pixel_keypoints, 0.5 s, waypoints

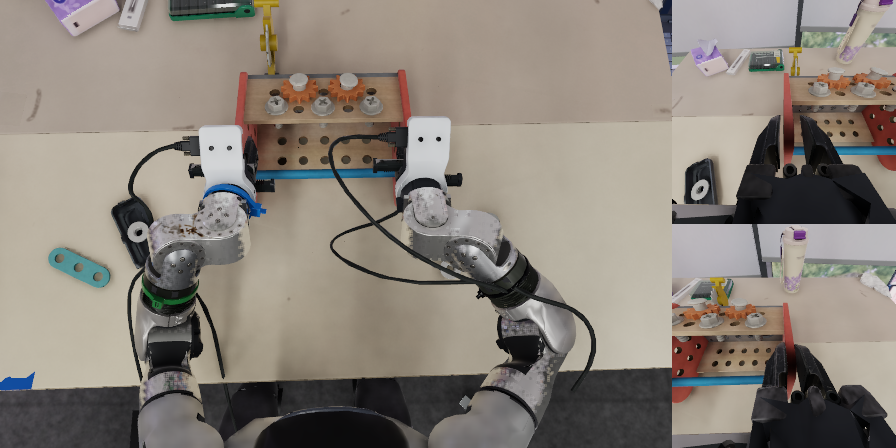R 99 -114 729, -3 -71 70, 100 -1 3, 10. L -129 -108 728, -2 -71 70, 100 -1 1, 22. Camera 847, 1 -26 -97

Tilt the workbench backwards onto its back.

R586468495567375496582375496 L393483506410382496395382496
